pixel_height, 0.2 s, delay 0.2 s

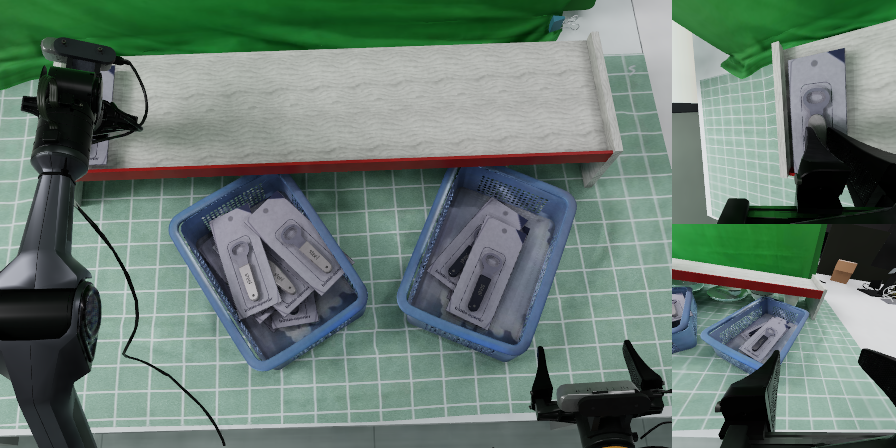R 318 884 151, 2 39 92, 99 -16 4, 100. L -360 875 484, -28 90 32, 95 31 -4, 20. Camera 1024, 0 94 35, 100 0 0

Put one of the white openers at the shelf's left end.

L084124142499499498495
